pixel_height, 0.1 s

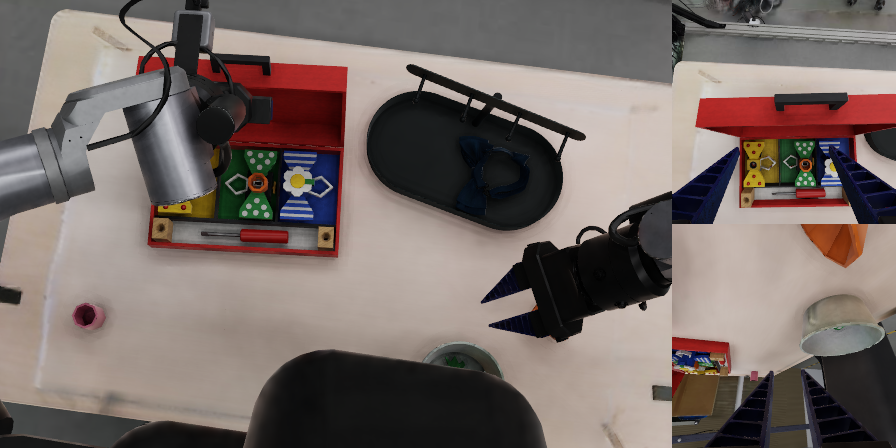R 207 1106 88, -61 78 -17, 29 1 -96, 31. L -155 1008 350, 2 88 48, 100 1 -5, 96. Camera 1222, 0 98 18, 100 0 0

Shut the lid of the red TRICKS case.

R493312116500500500499 L232070255503500499501
